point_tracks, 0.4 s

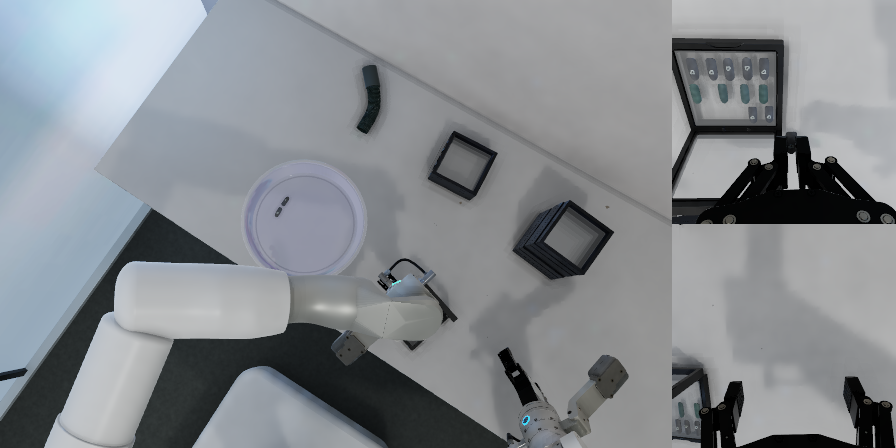R 307 246 1038, 8 -24 97, 63 77 14, 72. L 112 120 1079, 8 4 100, -69 -72 8, 6. Camera 1158, 0 -13 -99
0: (537.0, 410.0, 0.922)
1: (504.0, 351.2, 1.032)
2: (536.4, 391.8, 1.045)
10: (402.8, 298.8, 0.959)
11: (395.4, 287.9, 1.080)
12: (406.1, 299.0, 1.077)

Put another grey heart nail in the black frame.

0: (536.9, 410.0, 0.922)
1: (504.1, 351.2, 1.032)
2: (536.5, 391.8, 1.045)
10: (421.3, 312.8, 0.976)
11: (413.5, 301.2, 1.096)
12: (422.6, 311.3, 1.094)
